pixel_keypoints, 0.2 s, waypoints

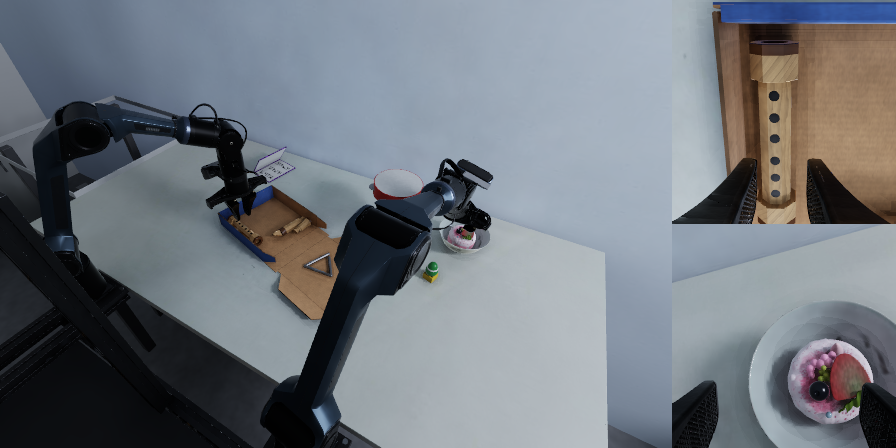R 293 -26 821, 36 18 92, 73 56 -40, 71. L -251 -31 903, -4 75 66, 71 -44 54, 25. Camera 657, 0 -74 -67

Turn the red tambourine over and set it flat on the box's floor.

R595466471589446468615494482 L399426500413478497400487501
